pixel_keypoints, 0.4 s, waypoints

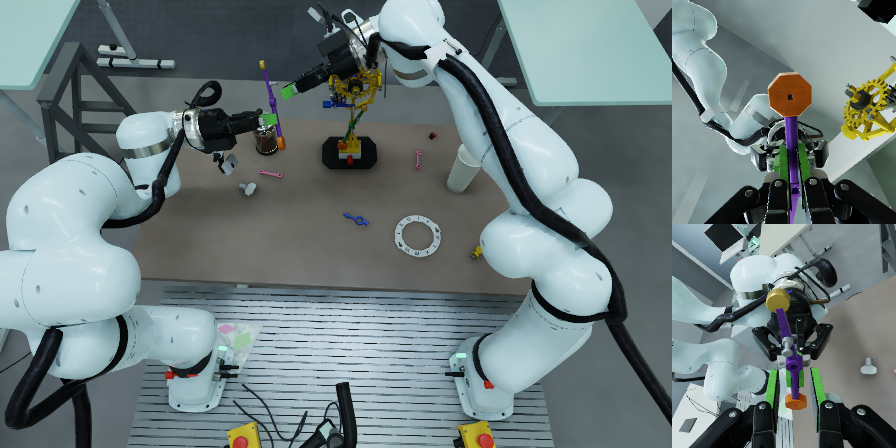R -106 -294 844, -88 38 27, 6 -47 88, 32. L -147 -243 875, 99 -9 -10, 4 -47 88, 10. Camera 1050, 1 -44 -90

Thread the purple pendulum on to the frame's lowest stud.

R500265503451309500456302507 L387352500437342495435345505
